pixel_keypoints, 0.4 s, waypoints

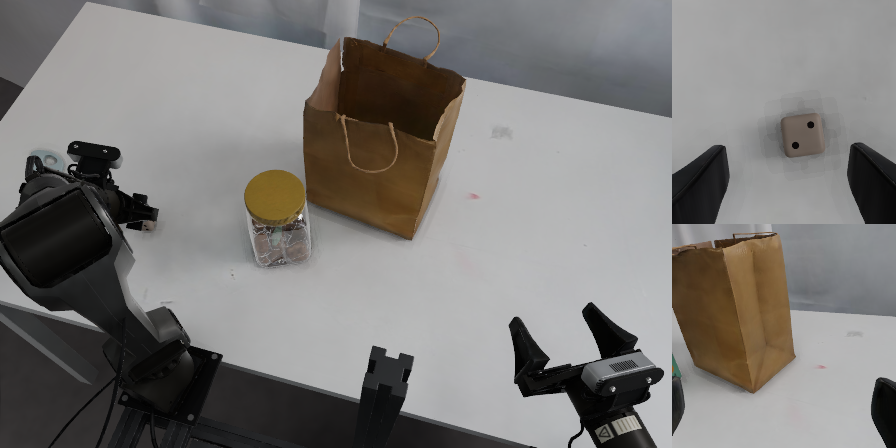R 274 121 744, -27 -77 58, 95 -13 27, 100. L -347 -25 975, 8 6 100, 98 17 -9, 66. Camera 909, 1 -51 -86

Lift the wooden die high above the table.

L280479561331489556284486551
